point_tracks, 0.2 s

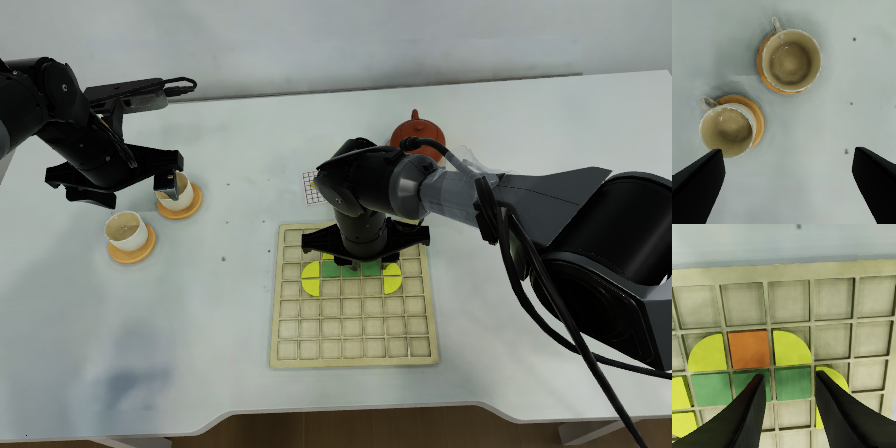R 47 52 683, 13 46 88, 99 -7 -11, 34. L -265 -41 652, 8 38 92, 99 -12 -4, 83. Camera 630, -7 -53 -84
0: (362.2, 221.2, 0.578)
1: (350.0, 261.5, 0.686)
2: (387.9, 259.3, 0.680)
10: (93.1, 147.3, 0.542)
11: (178.7, 189.0, 0.650)
12: (104.5, 198.5, 0.654)

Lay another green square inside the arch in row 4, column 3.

0: (363.1, 219.6, 0.576)
1: (350.8, 259.9, 0.684)
2: (389.3, 257.8, 0.678)
10: (93.0, 147.3, 0.542)
11: (178.9, 188.9, 0.650)
12: (104.5, 198.6, 0.654)
